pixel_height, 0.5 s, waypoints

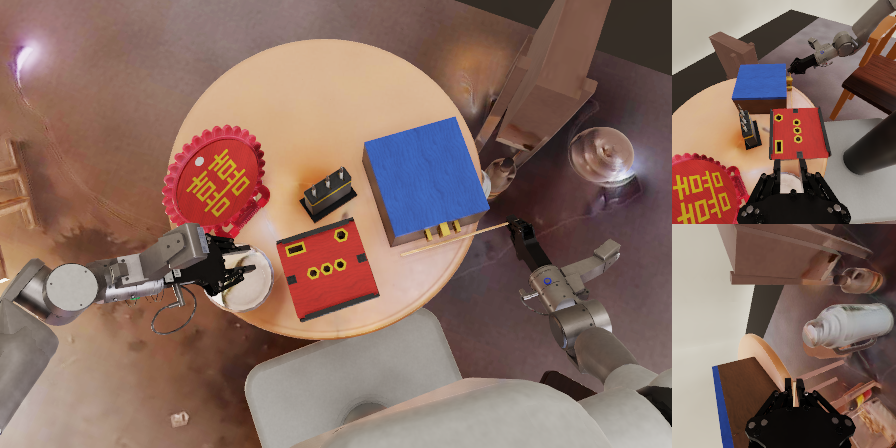R 348 1161 286, -25 50 83, 15 86 -48, 6. L -138 906 164, 78 58 24, 29 0 -96, 23. Camera 1176, 0 97 24, 100 0 0

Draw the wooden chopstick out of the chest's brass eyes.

R506224007500501500494 L244259270500500500501
